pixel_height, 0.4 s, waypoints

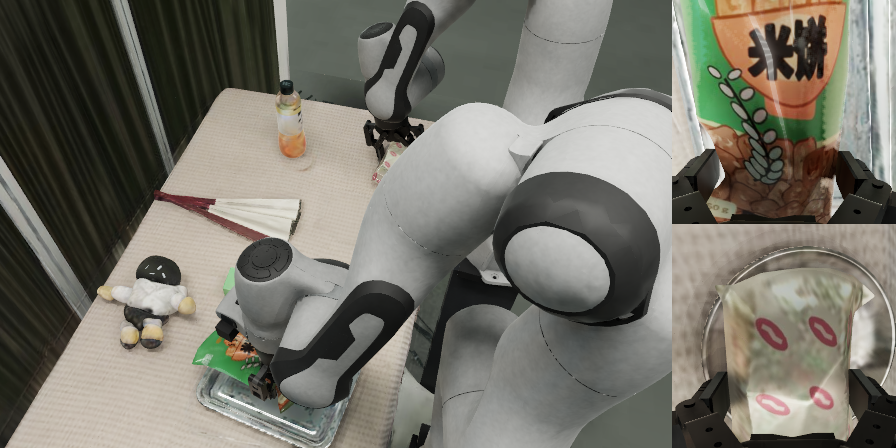R 148 950 964, 21 97 -9, 90 -23 -36, 74. L -87 895 399, 0 100 0, 50 0 86, 74. Camera 987, 0 78 62, 100 0 0

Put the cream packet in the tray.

R398154048501500500501 L284372092500500500500
